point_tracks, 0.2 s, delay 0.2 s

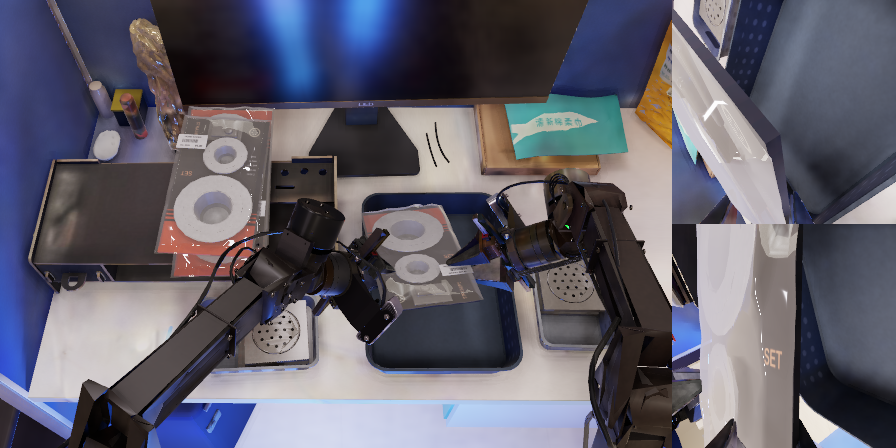R 180 65 950, -80 29 53, 58 63 52, 28. L 68 73 944, 70 7 71, -55 69 47, 28. Camera 1005, 0 -51 -86
0: (536.6, 245.8, 0.886)
1: (450.2, 258.3, 0.937)
2: (466.0, 277.7, 0.962)
10: (324.5, 272.5, 0.858)
11: (373.2, 284.5, 0.955)
12: (392.3, 263.3, 0.933)

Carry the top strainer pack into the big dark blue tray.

0: (546.3, 248.3, 0.913)
1: (463.6, 263.7, 0.967)
2: (477.3, 279.2, 0.989)
10: (347.8, 276.9, 0.888)
11: (391.4, 282.2, 0.987)
12: (407.3, 263.8, 0.968)
